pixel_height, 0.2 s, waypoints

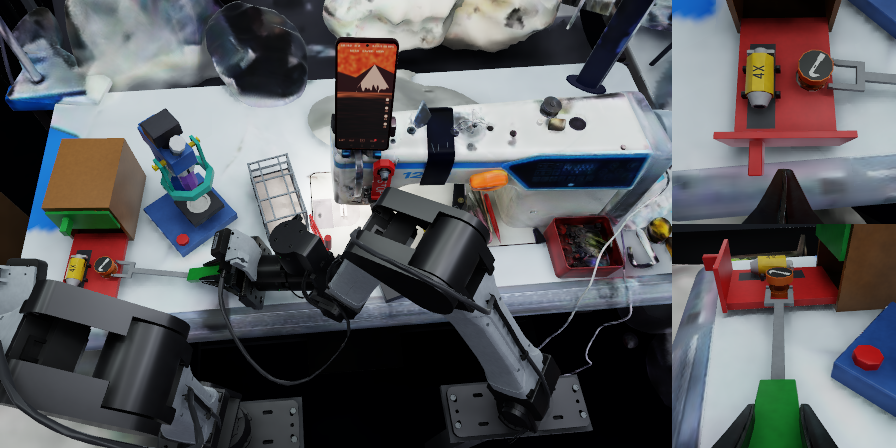R -204 781 328, -96 26 10, 10 -1 100, 21. L -408 723 246, -1 75 67, 100 0 1, 0. Camera 826, 0 88 47, 100 0 0

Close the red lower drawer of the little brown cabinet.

R257268089497535494479 L054310103500500500500
